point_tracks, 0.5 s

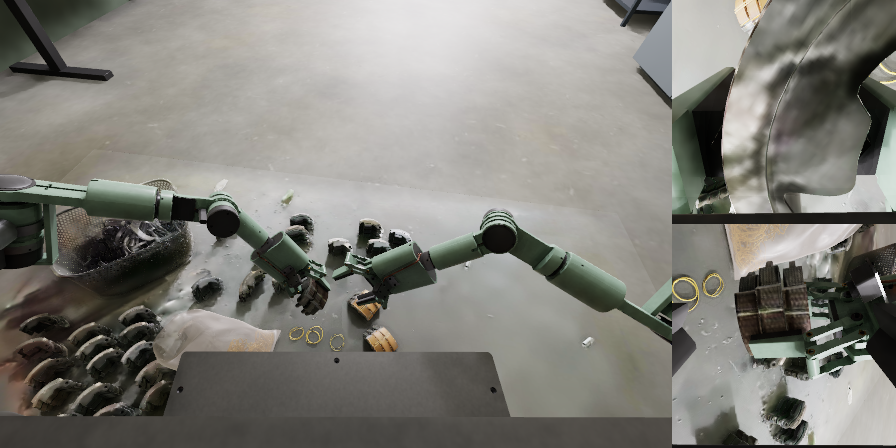R 22 145 717, -78 37 51, -59 -71 -38, 75. L -46 171 820, 56 63 54, -81 56 19, 35. Base. Camera 928, 0 -64 -77
0: (392.2, 273.3, 0.656)
1: (357.9, 302.1, 0.735)
2: (333.2, 275.1, 0.699)
10: (287.9, 264.4, 0.756)
11: (309.5, 296.2, 0.825)
12: (326.5, 285.2, 0.815)
base: (0.000, 0.000, 0.000)

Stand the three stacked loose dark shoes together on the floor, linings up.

0: (392.2, 273.2, 0.655)
1: (357.9, 302.0, 0.735)
2: (333.2, 275.0, 0.699)
10: (291.8, 258.9, 0.755)
11: (316.3, 292.3, 0.814)
12: (328.6, 287.6, 0.796)
